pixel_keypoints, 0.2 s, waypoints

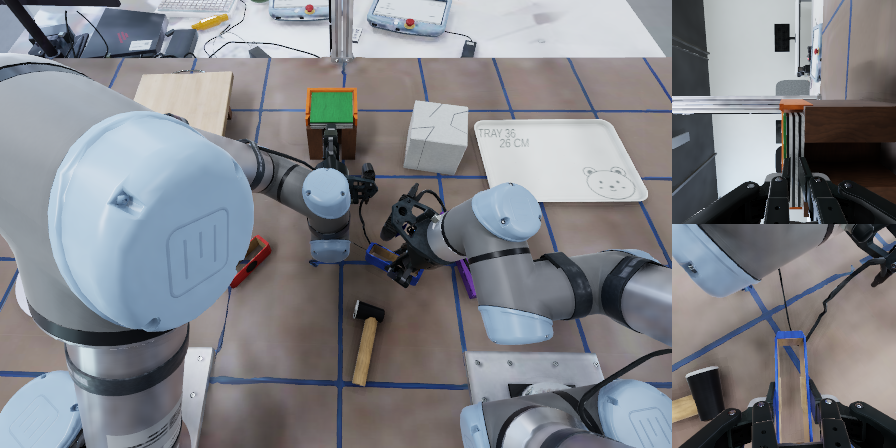R 119 77 710, -31 30 90, 50 -76 42, 30. L -10 -215 814, 0 -87 49, 1 49 87, 8. Camera 725, -1 -49 -87

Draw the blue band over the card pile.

R590535498556562507560550489 L495423500496367496496358504
